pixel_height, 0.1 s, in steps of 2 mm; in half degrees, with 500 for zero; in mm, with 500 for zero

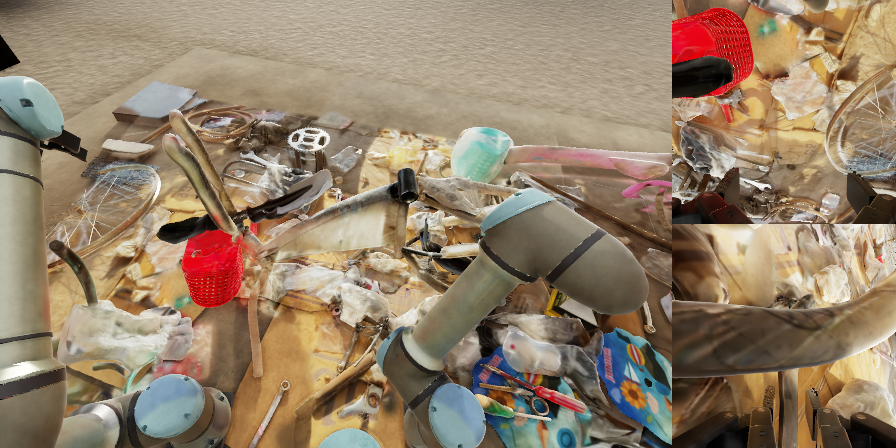R 454 920 620, -73 60 31, -41 -76 51, 27. L -558 396 520, 1 89 46, -100 0 2, 88. Camera 960, 1 76 65, 100 -1 0

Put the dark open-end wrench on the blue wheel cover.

R461260019500500500473 L063155282500500500501
